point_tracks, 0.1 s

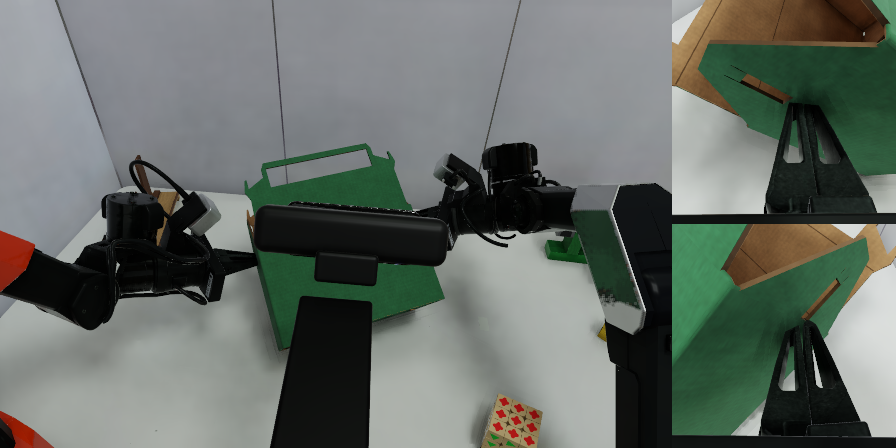R 119 -3 735, -88 7 47, 33 -62 71, 0. L -130 57 667, 81 -3 59, 51 54 -67, 0. Camera 593, 0 -78 -63
0: (484.3, 216.2, 0.678)
1: (407.4, 225.8, 0.727)
2: (410.0, 218.4, 0.742)
10: (165.6, 269.6, 0.596)
11: (251.3, 266.3, 0.660)
12: (246.2, 258.3, 0.674)

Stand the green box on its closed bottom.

0: (490.7, 220.3, 0.656)
1: (410.6, 231.0, 0.703)
2: (412.4, 221.8, 0.716)
10: (165.4, 271.9, 0.573)
11: (254.5, 266.7, 0.636)
12: (249.8, 256.4, 0.647)
